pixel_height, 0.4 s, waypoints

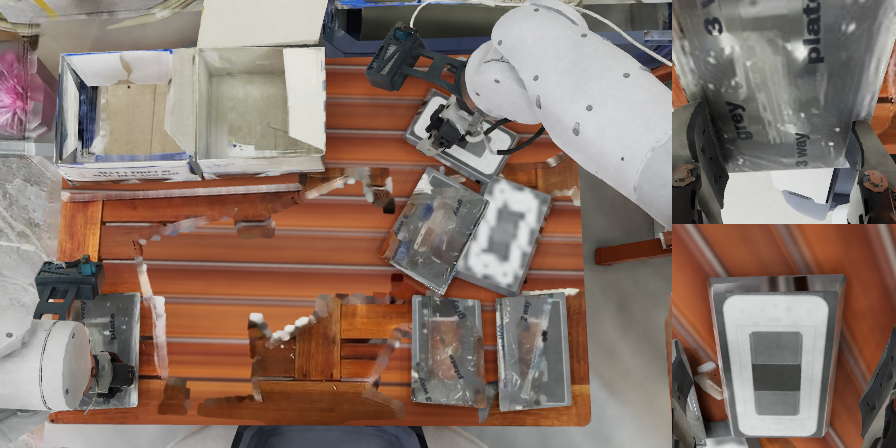R 133 959 362, -22 96 14, 51 -1 86, 99. L -272 966 46, 0 100 1, 100 0 0, 71. Camera 988, 0 97 23, 100 0 0

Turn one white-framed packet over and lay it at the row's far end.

R443121016500500500499 L101376017500500500460
